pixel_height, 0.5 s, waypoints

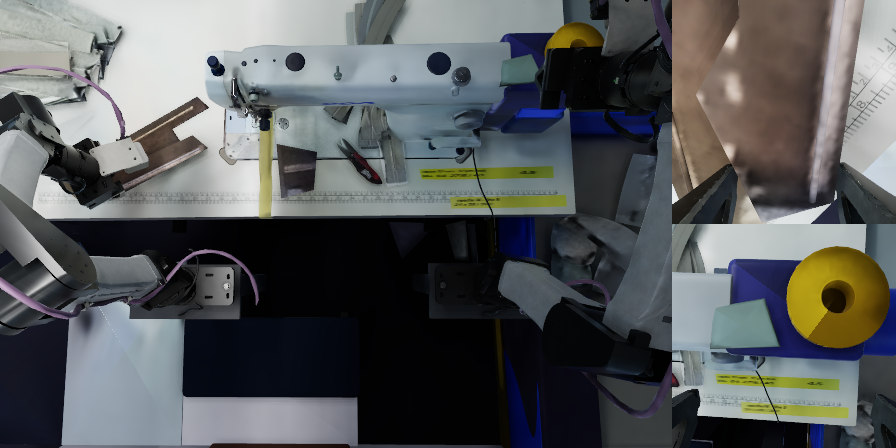R 301 557 251, -3 90 44, 100 3 2, 90. L -440 814 170, 0 100 -1, 50 -1 -86, 51. Camera 853, -2 99 11, 100 2 0

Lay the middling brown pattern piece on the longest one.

R578077297 L095170032504498499496
